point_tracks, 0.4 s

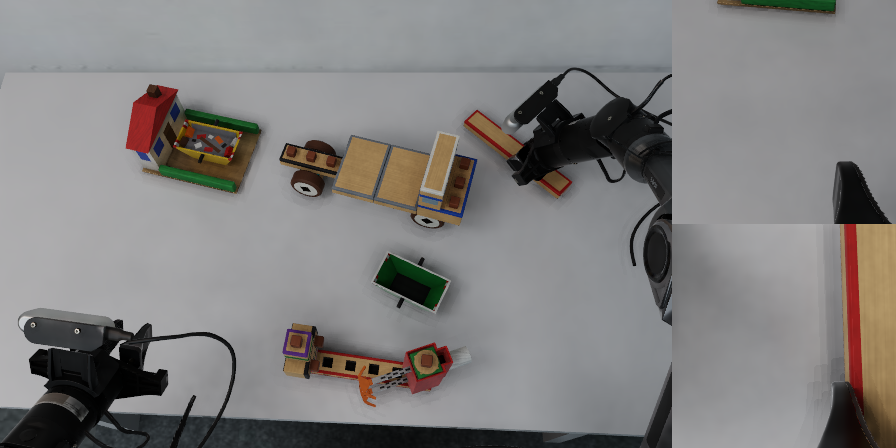R 294 -108 950, -29 4 96, 72 -65 24, 31. L -239 127 702, 16 -41 90, 98 14 -11, 28. Camera 849, -6 -41 -91
0: (572.8, 142.6, 0.836)
1: (511.9, 165.7, 0.944)
2: (532.7, 145.5, 0.957)
10: (74.1, 403.1, 0.594)
11: (150.1, 336.4, 0.699)
12: (111.2, 329.8, 0.705)

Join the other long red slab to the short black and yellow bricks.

0: (576.3, 136.2, 0.820)
1: (520.5, 153.7, 0.933)
2: (528.8, 145.6, 0.937)
10: (74.3, 402.9, 0.595)
11: (150.5, 336.5, 0.700)
12: (111.4, 329.8, 0.705)
